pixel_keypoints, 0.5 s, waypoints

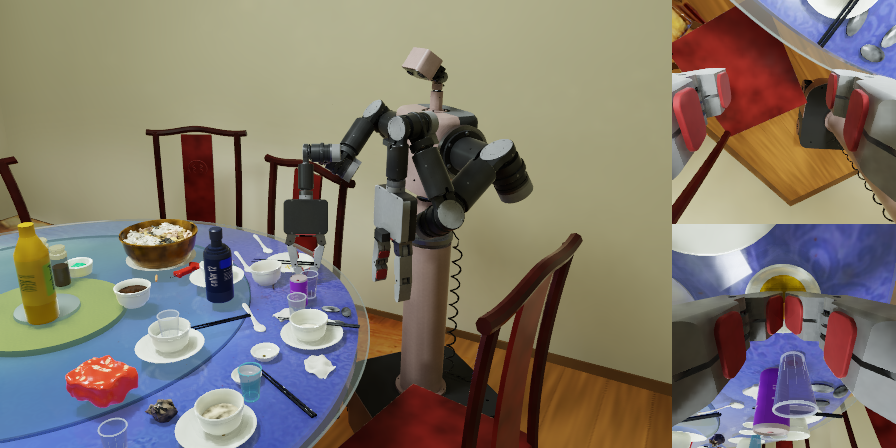R -99 182 1941, 0 100 2, 100 0 0, 12. L 142 165 1535, -1 94 34, -37 -32 87, 106. Camera 850, 0 -94 -34

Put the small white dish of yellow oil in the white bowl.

R471516499460571500482571500 L556531500
